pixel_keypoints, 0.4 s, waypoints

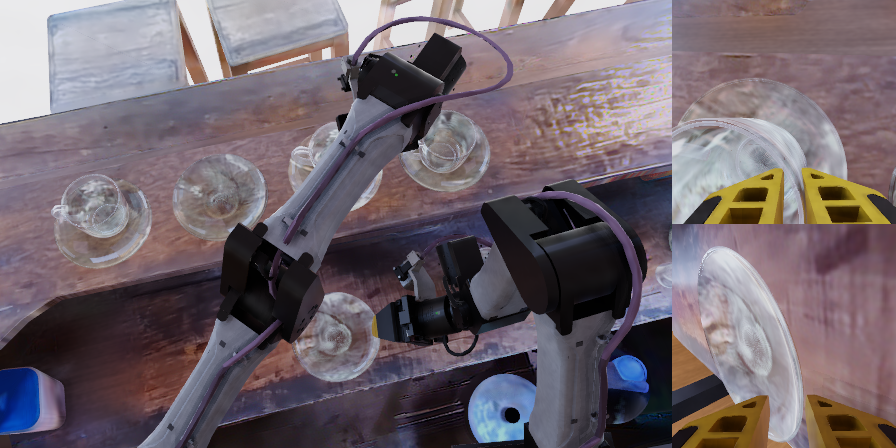R 74 169 910, -75 30 59, 65 21 73, 18. L 34 -120 829, -26 0 97, 94 -24 25, 8. Camera 940, 0 -36 -93

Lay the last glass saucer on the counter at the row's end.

R609638503540659507553661503 L550361506527381504514385505
